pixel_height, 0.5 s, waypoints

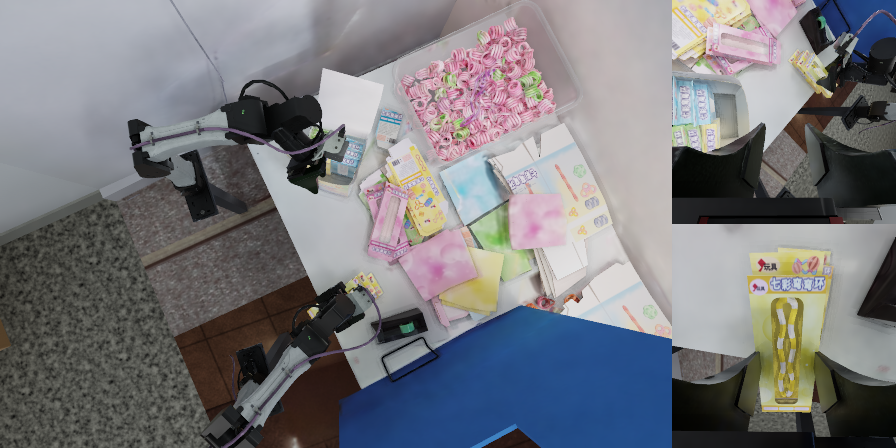R 10 1209 -143, 42 85 32, 58 2 -82, 60. L -40 978 169, 62 59 -53, -30 -45 -84, 49. Camera 1284, 0 100 7, 100 0 0

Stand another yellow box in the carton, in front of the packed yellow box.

R337280137534479468490 L322184300496502504501
